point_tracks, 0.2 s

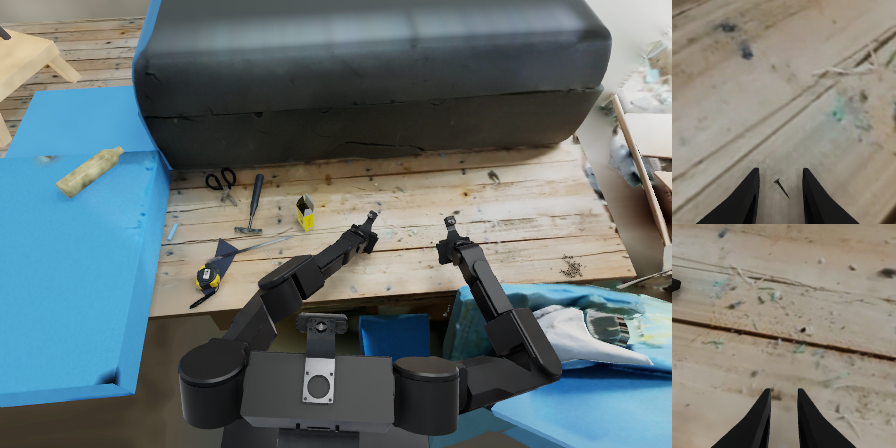R 338 71 1312, -17 -10 98, 97 -22 14, 17. L 123 40 1473, 43 -12 90, 81 49 -32, 28. Camera 1265, 0 -55 -83
0: (460.0, 252.5, 1.195)
1: (437.1, 247.6, 1.310)
2: (447.9, 245.0, 1.315)
10: (357.7, 240.4, 1.366)
11: (376.1, 238.6, 1.465)
12: (364.9, 232.0, 1.481)

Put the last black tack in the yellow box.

0: (460.0, 252.5, 1.195)
1: (436.9, 247.7, 1.310)
2: (448.0, 245.0, 1.315)
10: (357.4, 239.6, 1.364)
11: (376.1, 237.6, 1.464)
12: (364.4, 231.0, 1.480)
